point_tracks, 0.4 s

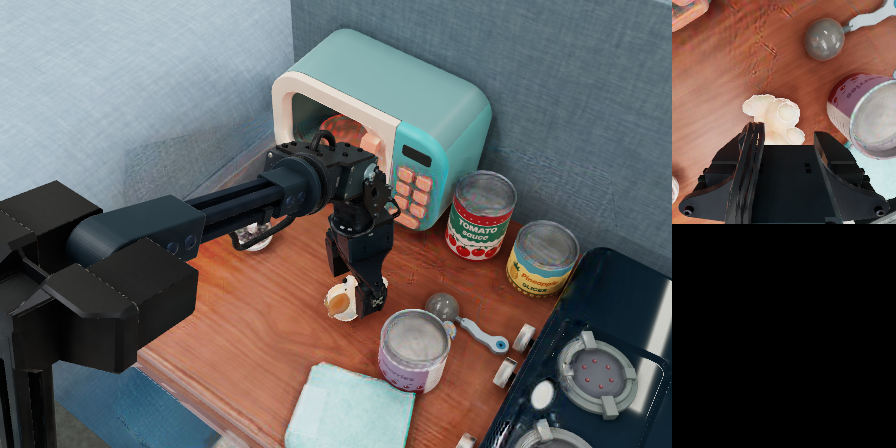R 19 61 648, 5 67 74, 43 66 -62, 50. Camera 600, 0 -61 -79
0: (351.2, 202.0, 0.559)
1: (339.8, 260.6, 0.669)
2: (371.0, 310.6, 0.627)

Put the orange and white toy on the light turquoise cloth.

0: (348.6, 221.5, 0.581)
1: (338.4, 277.9, 0.690)
2: (367.2, 323.8, 0.649)
